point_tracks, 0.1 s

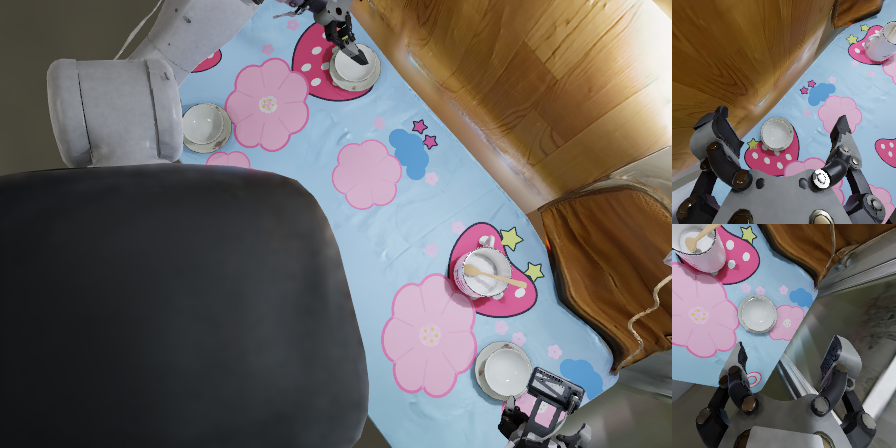R 335 307 787, 48 -20 85, 85 36 -39, 107. L 67 -346 875, 79 23 57, -17 97 -16, 121. Camera 1034, 0 -17 -99
0: (535.2, 462.2, 0.685)
1: (506.3, 396.4, 0.812)
2: (587.2, 437.1, 0.762)
10: (318.7, -3.6, 0.807)
11: (367.3, 66.0, 0.864)
12: (379.5, -6.2, 0.886)

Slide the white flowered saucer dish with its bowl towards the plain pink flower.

0: (557.9, 459.0, 0.683)
1: (519.0, 410.3, 0.813)
2: (594.0, 425.6, 0.772)
